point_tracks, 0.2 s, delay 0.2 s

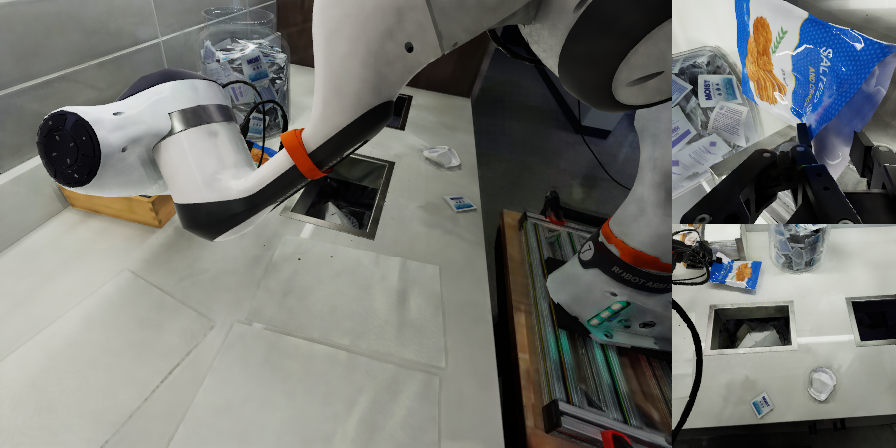R -236 -105 633, 2 -11 99, -38 92 11, 33. Camera 419, 9 -73 -67
0: (185.2, 166.4, 0.514)
1: (219.2, 157.3, 0.630)
2: (210.0, 182.9, 0.636)

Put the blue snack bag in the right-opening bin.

0: (188.7, 155.5, 0.498)
1: (223.5, 148.0, 0.614)
2: (214.4, 174.4, 0.620)
